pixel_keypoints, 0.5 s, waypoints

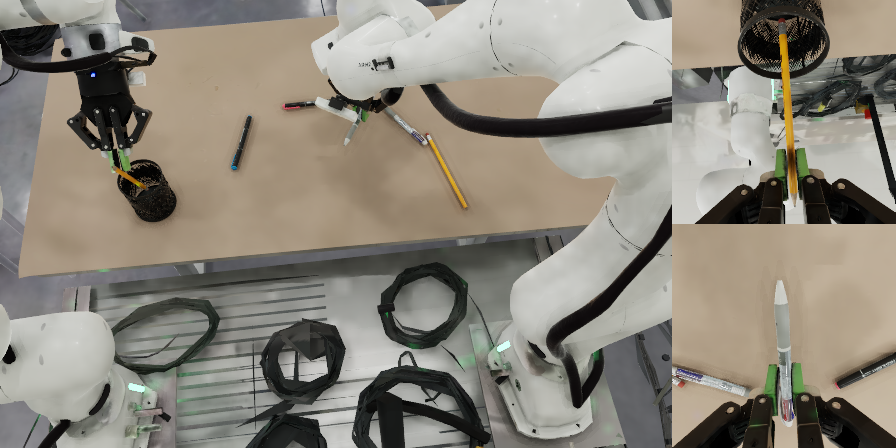R 50 -224 1164, 2 45 89, -91 -37 20, 10. L -357 -99 960, 9 95 30, 99 -11 3, 6. Camera 1001, -2 -45 -89

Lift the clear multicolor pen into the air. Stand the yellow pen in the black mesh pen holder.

R526272500529336501520331499 L281323542301427540289428540
